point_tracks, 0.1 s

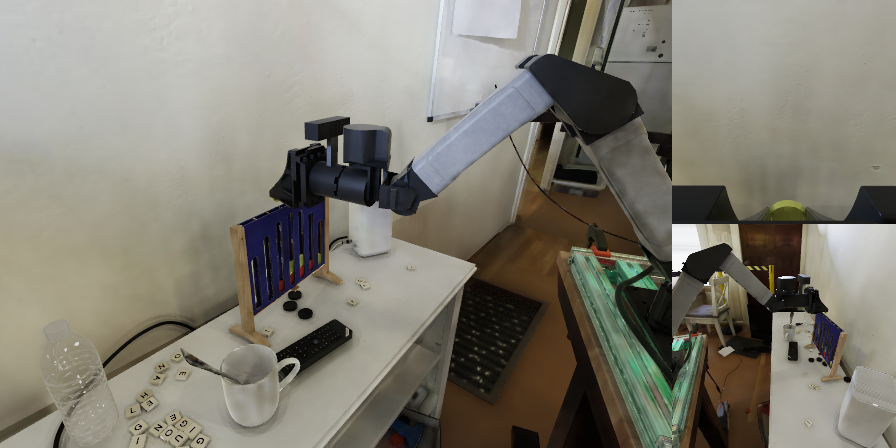R -104 -59 670, -84 -23 49, 55 -34 77, 29. Camera 504, 0 -91 -41
0: (333.7, 205.7, 0.611)
1: (271.4, 196.0, 0.651)
2: (288.7, 188.9, 0.689)

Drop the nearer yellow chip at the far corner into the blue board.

0: (331.0, 211.9, 0.615)
1: (270.6, 201.8, 0.659)
2: (285.4, 195.5, 0.691)
